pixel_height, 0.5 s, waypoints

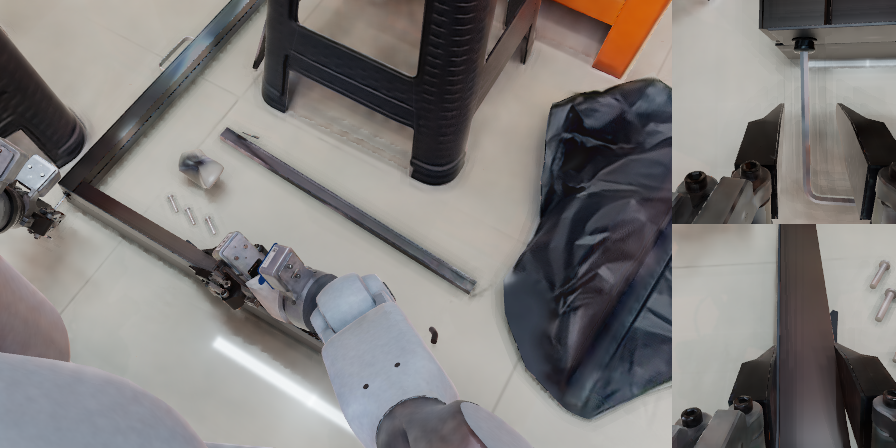R -197 905 391, -74 50 45, 51 0 86, 28. L -428 913 476, 3 90 44, 84 22 -50, 25. Camera 951, 0 89 45, 100 0 0

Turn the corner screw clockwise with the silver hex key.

R200261047500500500472 L053212039481502463501
